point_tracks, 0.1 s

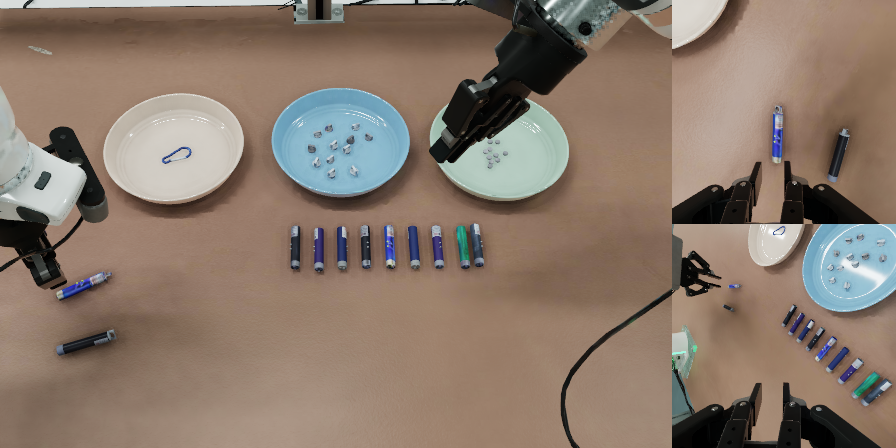R 124 -82 826, -58 66 48, 60 -5 80, 24. L -350 59 911, 0 55 83, 52 71 -47, 25. Camera 854, 1 -55 -83
0: (523.6, 68.7, 0.768)
1: (438.0, 149.7, 0.808)
2: (457.1, 150.8, 0.844)
10: (15.8, 217.3, 0.811)
11: (57.4, 285.8, 0.900)
12: (44.9, 258.3, 0.922)

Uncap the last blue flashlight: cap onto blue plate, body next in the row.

0: (523.5, 68.7, 0.768)
1: (437.8, 149.7, 0.808)
2: (457.0, 150.8, 0.844)
10: (18.1, 218.0, 0.813)
11: (59.1, 287.0, 0.902)
12: (46.3, 258.7, 0.924)
